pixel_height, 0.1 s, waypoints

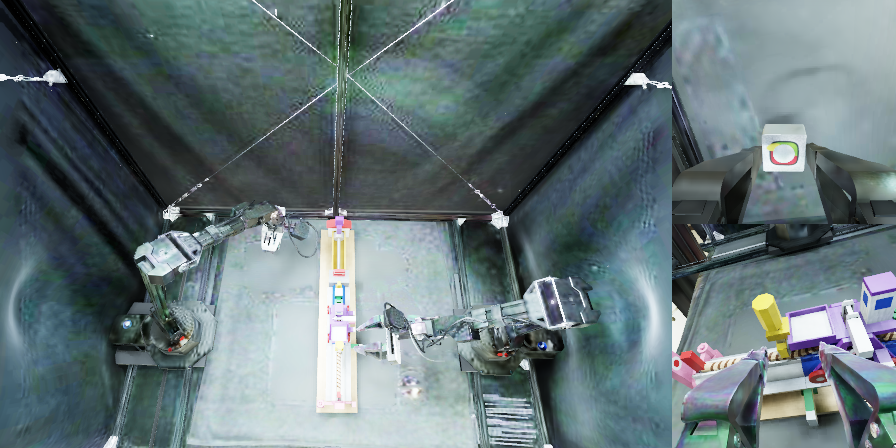R 95 1055 181, -94 34 -6, 1 21 98, 38. L -182 1149 511, -3 100 0, -14 0 -99, 36. Camera 1216, 2 89 45, 100 -2 0

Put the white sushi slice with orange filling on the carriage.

R366336152493502497501 L277241091502509498464
